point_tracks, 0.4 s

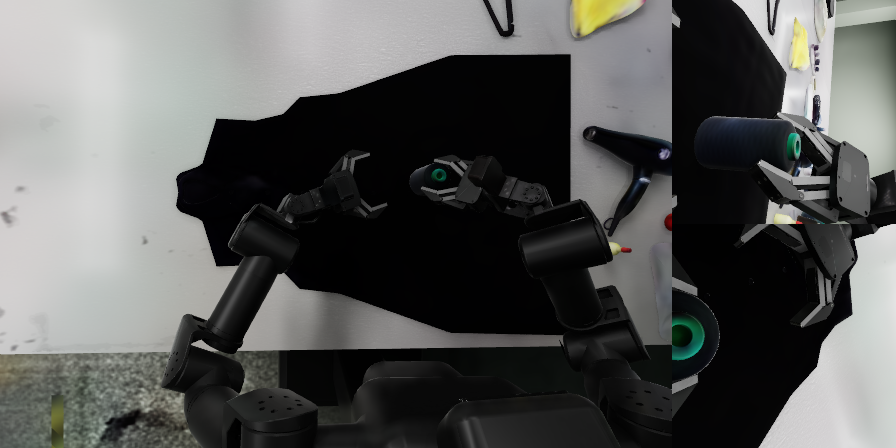R 206 -99 812, -70 -30 65, 42 -91 4, 59. L 99 -99 835, 88 -33 34, 33 94 3, 107. Camera 968, 9 0 -100
0: (487.4, 190.9, 0.734)
1: (425.7, 193.9, 0.811)
2: (441.0, 160.5, 0.814)
10: (332.7, 195.0, 0.794)
11: (391.1, 205.8, 0.837)
12: (371.9, 150.9, 0.833)

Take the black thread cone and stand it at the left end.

0: (474.9, 183.7, 0.732)
1: (417.9, 180.1, 0.810)
2: (424.7, 163.6, 0.811)
10: (337.1, 193.8, 0.798)
11: (394.9, 204.9, 0.841)
12: (376.0, 150.1, 0.836)
